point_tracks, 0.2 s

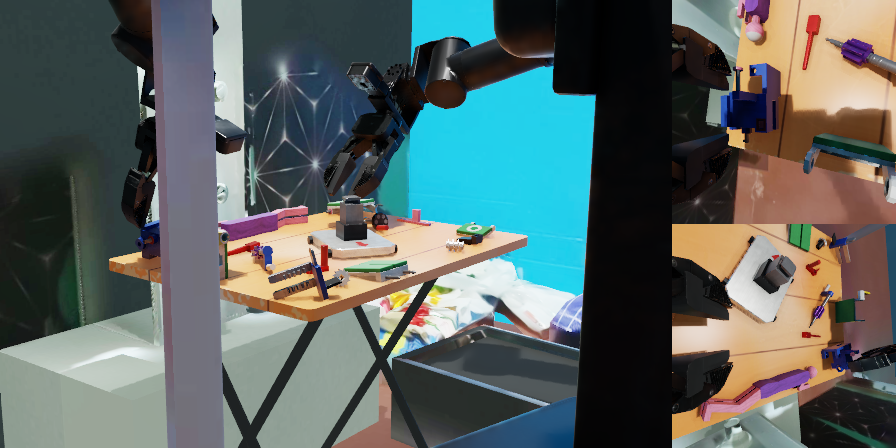R 13 -58 1517, -48 79 -38, -74 -13 66, 37. L -278 -8 1316, -23 87 43, -56 24 -79, 53. Camera 311, 0 -98 -20
0: (374.2, 140.3, 1.563)
1: (355.2, 193.2, 1.499)
2: (331.2, 189.7, 1.536)
10: (167.2, 147.7, 1.264)
11: (138.0, 224.5, 1.287)
12: (172.5, 213.1, 1.345)

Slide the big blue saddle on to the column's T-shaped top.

0: (374.2, 140.3, 1.563)
1: (355.4, 193.2, 1.498)
2: (331.0, 189.7, 1.537)
10: (167.7, 154.1, 1.268)
11: (138.4, 230.8, 1.289)
12: (173.6, 219.0, 1.349)
